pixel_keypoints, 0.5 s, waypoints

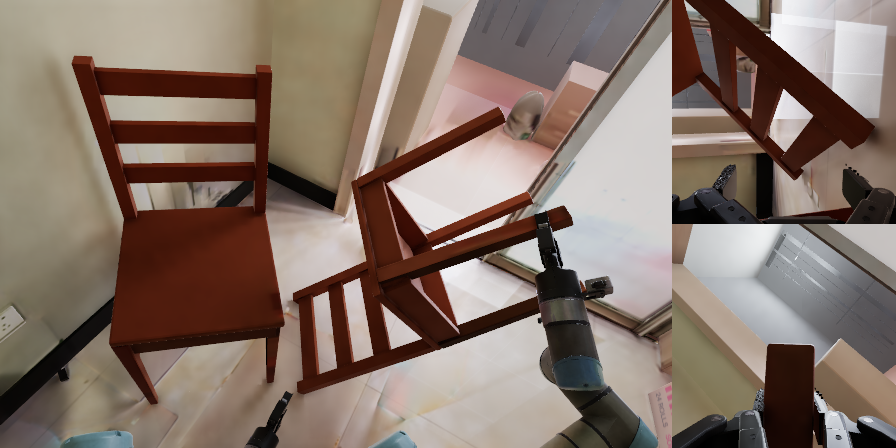R 434 -3 845, 3 -89 45, 53 40 75, 37. L -151 542 1236, 37 -49 78, -25 76 60, 87. Camera 1447, 16 -66 -74

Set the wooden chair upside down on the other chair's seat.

R691567453678480471681485438 L431816500448777502454749498
